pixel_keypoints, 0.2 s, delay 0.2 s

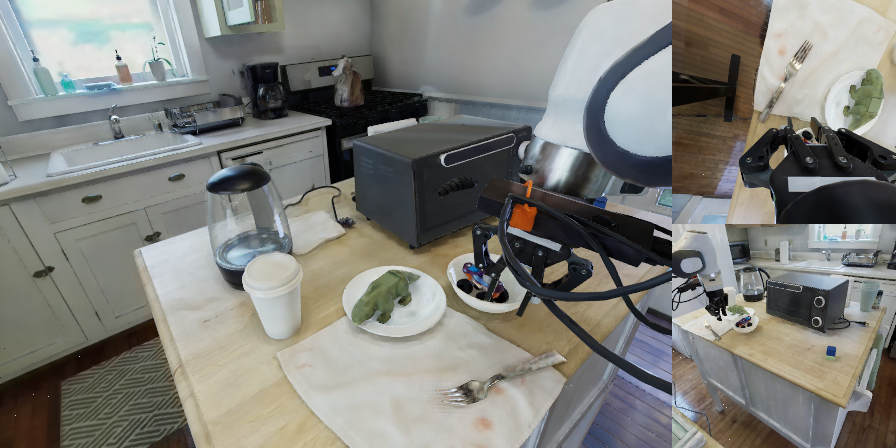R 232 102 468, -11 87 47, -80 -36 48, 38. Camera 413, -8 -88 -47

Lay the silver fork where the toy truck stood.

R698528404693669402654628437
